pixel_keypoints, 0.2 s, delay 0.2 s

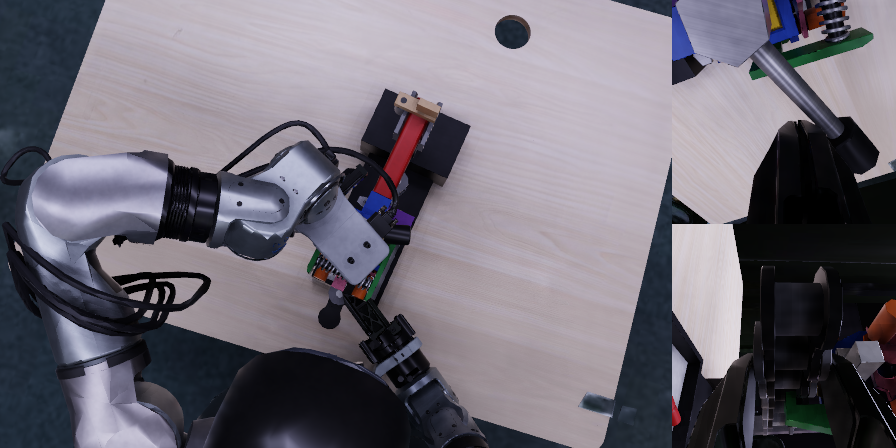R 14 73 987, -59 -80 11, 0 -14 -99, 31. L -30 -10 853, -2 16 99, -72 68 -12, 0. Camera 1082, 0 -17 -99

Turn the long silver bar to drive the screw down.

R572716500511593485512592515 L481542486474575488489555488
